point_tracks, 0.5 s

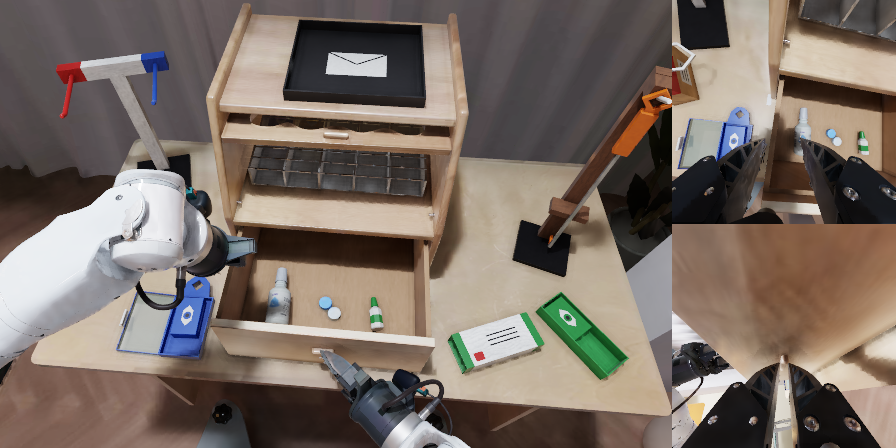R -19 225 730, -64 -52 56, 11 66 74, 9. L -183 68 713, 11 28 95, 99 -11 -8, 43. Camera 821, 0 -56 -83
0: (373.4, 409.7, 0.663)
1: (323.7, 352.2, 0.719)
2: (326.0, 359.5, 0.741)
10: (196.3, 248.9, 0.599)
11: (245.0, 263.1, 0.711)
12: (208.6, 266.9, 0.716)

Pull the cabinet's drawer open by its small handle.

0: (372.4, 439.3, 0.639)
1: (321.5, 378.6, 0.699)
2: (323.2, 383.3, 0.714)
10: (213.3, 254.4, 0.580)
11: (254.8, 275.5, 0.691)
12: (217.0, 273.4, 0.694)
